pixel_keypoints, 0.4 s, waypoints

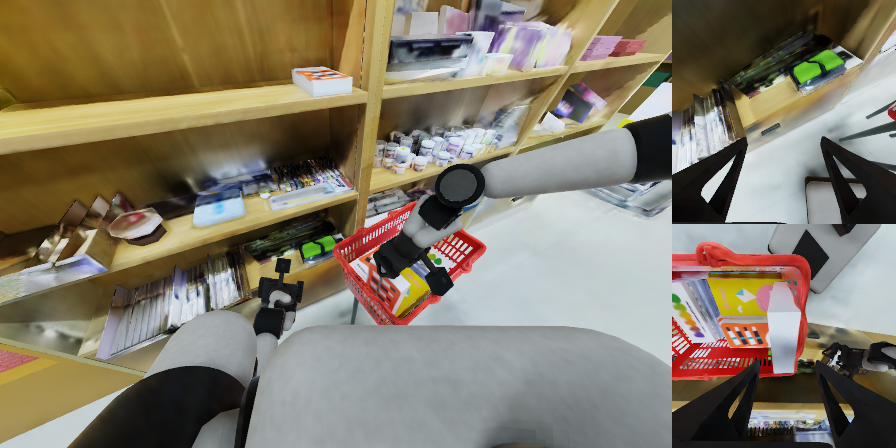R 136 104 489, -14 61 78, -81 38 -44, 68. L -182 203 688, -12 -9 99, 98 14 13, 89. Base. Camera 138, 0 -70 -72

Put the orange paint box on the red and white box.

R574536529567560522542589519 L442611500464589500432585501 B500500500
